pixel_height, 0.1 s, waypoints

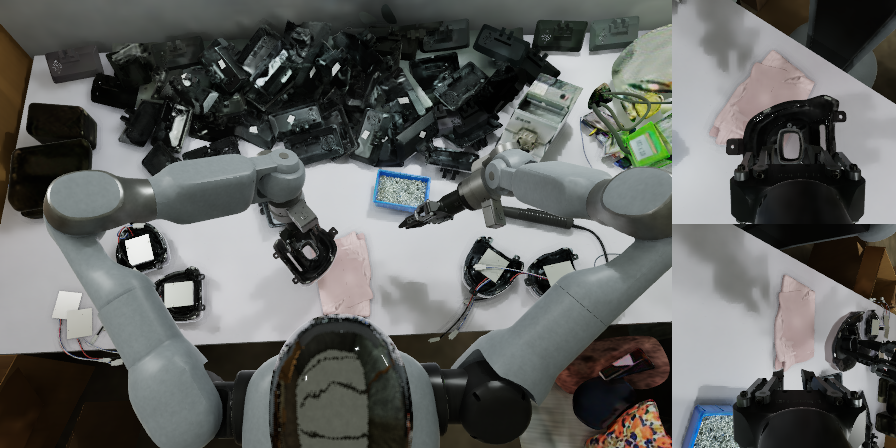R 161 1134 399, -66 74 -13, -72 -68 -14, 23. L -74 1162 350, 16 97 -21, -79 0 -61, 45. Camera 1283, -1 94 34, 100 1 0

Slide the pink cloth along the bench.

R407226150500500499501 L313252119499500499455
